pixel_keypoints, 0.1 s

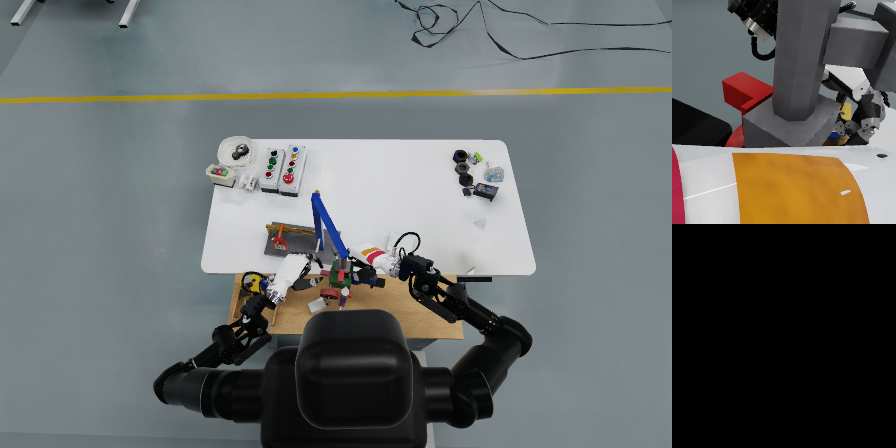R 18 138 1064, -85 50 18, -45 -85 28, 20, tips -70 114 181, -80 164 200, -69 120 144, -87 119 134, -108 124 126. L -44 148 1106, 93 17 34, 4 -93 36, 26, tips -1 142 170, 5 192 183, 17 144 132, 32 153 122, 53 161 116. Camera 1237, -1 -44 -90

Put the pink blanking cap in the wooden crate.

R541540500508575502504564498t500500500i500500500 L449565502488560503487586500t500500500i500500500
